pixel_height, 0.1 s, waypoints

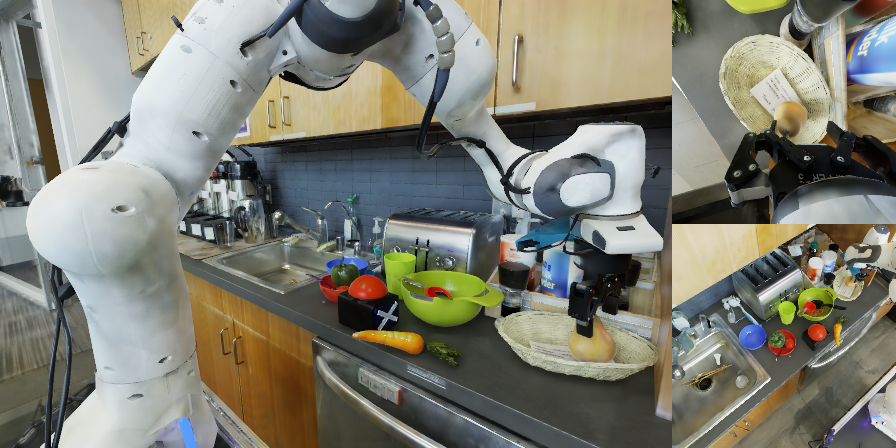R 450 301 530, 14 99 9, 85 -16 50, 87. Camera 382, -1 19 98, 100 4 0

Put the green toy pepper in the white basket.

R597324084500499500499
